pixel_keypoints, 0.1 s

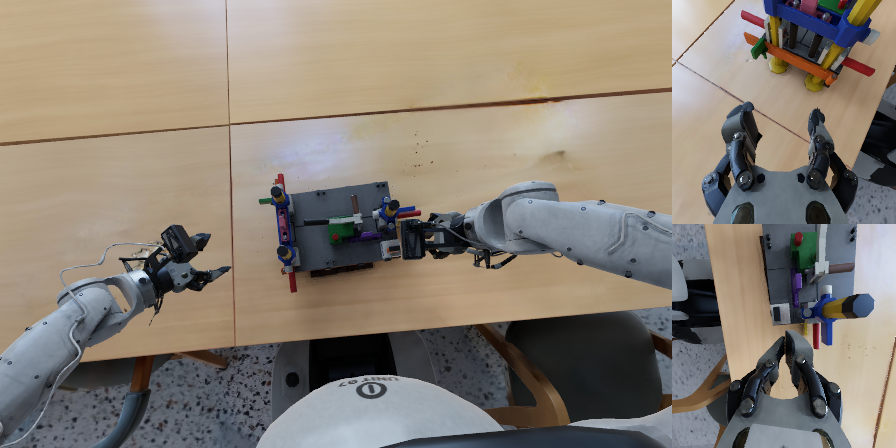R 166 32 724, -53 16 83, -5 -99 16, 0. L -264 67 771, 66 -35 66, 60 78 -19, 69. Camera 909, 0 -21 -98

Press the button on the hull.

R604521480563538491562524490 L326581498391569498369519499
